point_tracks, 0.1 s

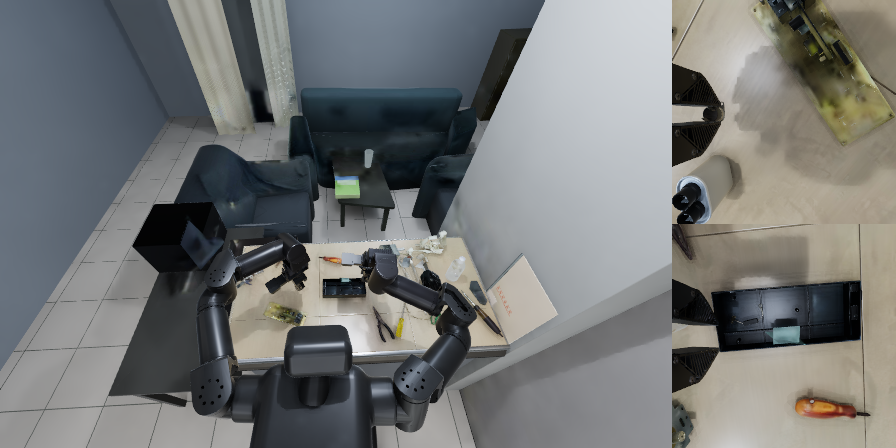R 125 231 1200, -11 45 89, 8 -88 46, 20. L -173 283 1240, -6 51 86, -61 -70 37, 14. Camera 1208, -1 -64 -77
0: (369.9, 267.6, 1.094)
1: (363.9, 280.3, 1.191)
2: (364.2, 271.6, 1.209)
10: (296.6, 276.7, 1.137)
11: (296.2, 282.8, 1.246)
12: (300.3, 288.6, 1.234)

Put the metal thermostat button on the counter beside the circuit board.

0: (364.0, 266.6, 1.116)
1: (361.5, 281.2, 1.208)
2: (360.9, 272.7, 1.229)
10: (296.0, 279.4, 1.146)
11: (296.8, 287.3, 1.251)
12: (298.8, 291.0, 1.242)
